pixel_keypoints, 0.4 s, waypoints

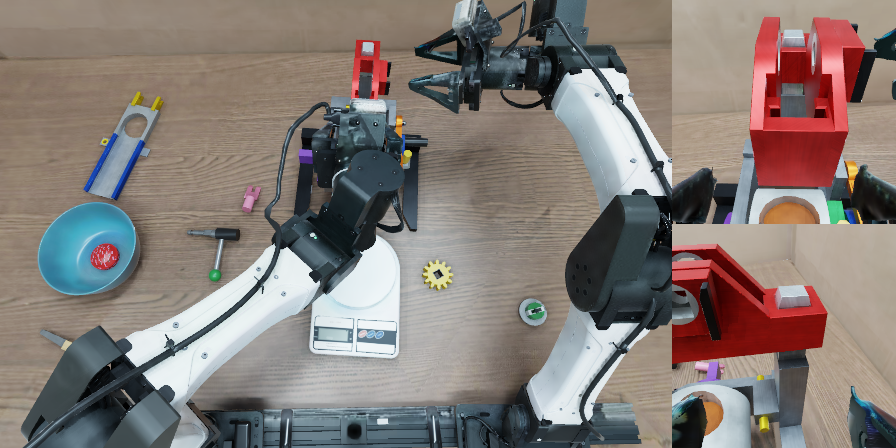R 124 -228 641, -94 -10 32, 21 -92 33, 60. L 31 -138 621, 6 -81 58, 100 6 -3, 63. Camera 792, -1 -35 -94

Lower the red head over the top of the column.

R671266500580303499588234501 L522429497559337493498330496
